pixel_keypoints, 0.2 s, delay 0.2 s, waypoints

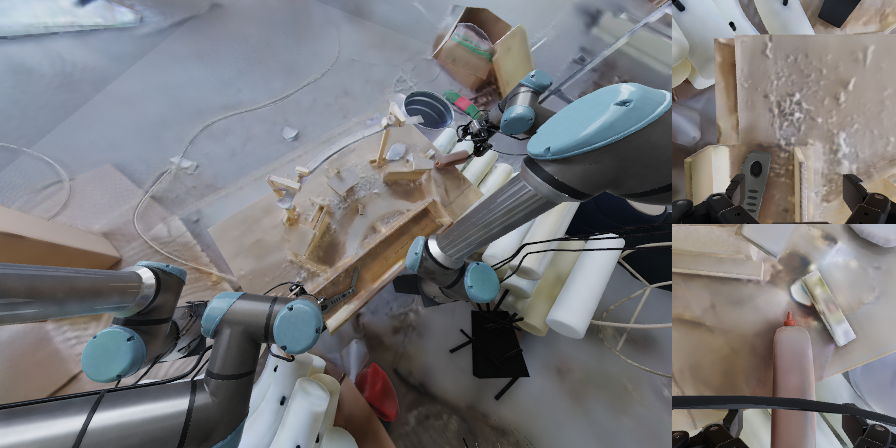R 584 -338 863, -9 30 95, -26 -93 27, 87. L -82 249 592, -8 28 96, -59 -79 18, 88. Camera 765, 9 -30 -95

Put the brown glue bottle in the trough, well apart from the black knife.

R648361505633407502621375506 L471627501466598499483638502
